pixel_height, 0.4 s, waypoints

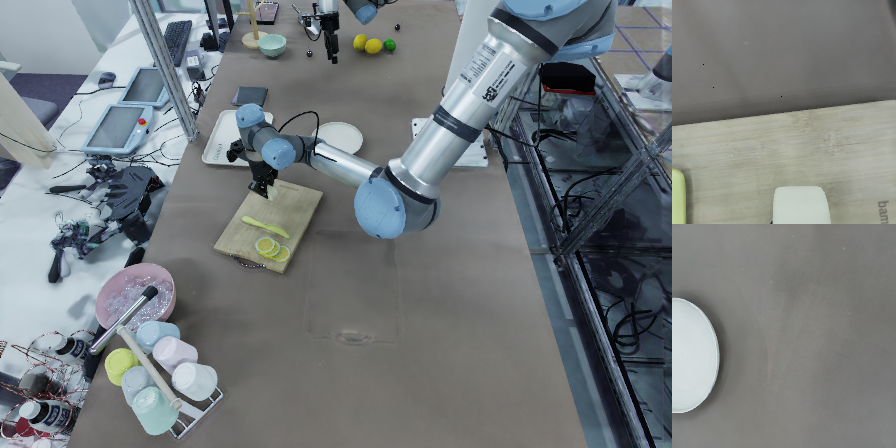R -17 840 1388, 8 93 -35, -20 36 91, 87. L -228 948 810, 0 100 0, 47 0 88, 29. Camera 1014, 0 81 58, 100 0 0

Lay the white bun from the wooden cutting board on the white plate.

R333062174500500500501 L293165059498512500500
